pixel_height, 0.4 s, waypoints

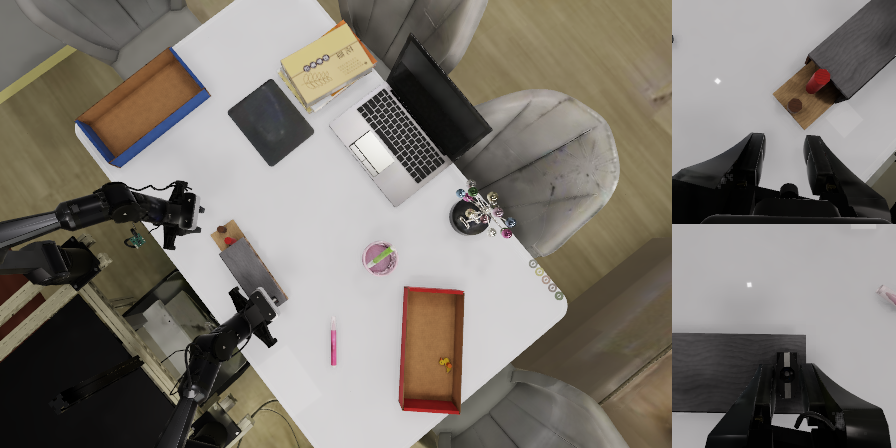R -169 1000 -118, 37 88 30, 61 1 -79, 19. L -345 973 95, 40 91 -7, -16 0 -99, 32. Camera 1063, 0 100 9, 100 0 0

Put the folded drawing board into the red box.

R270306076501499495481 L196218088501499501501
